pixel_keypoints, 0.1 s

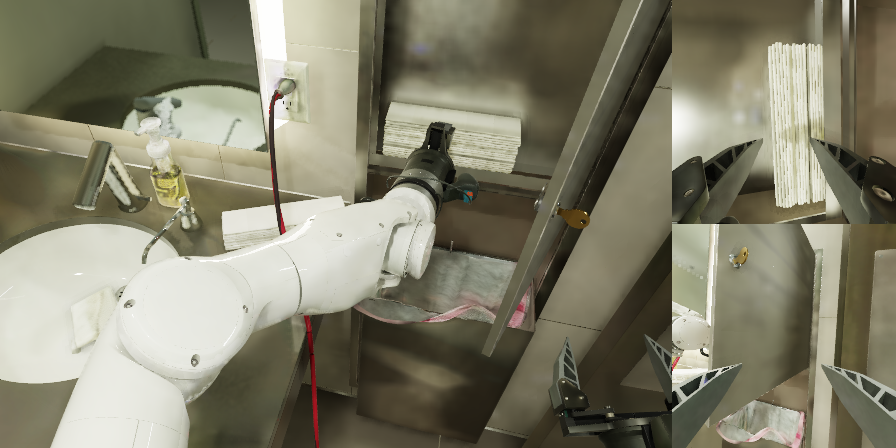R 309 139 570, -4 -84 54, 100 -6 -3, 84. L 181 -136 869, 38 -53 76, -6 80 59, 61. Camera 712, 0 -70 -72

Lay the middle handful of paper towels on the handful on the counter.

L588433501601418503610352500
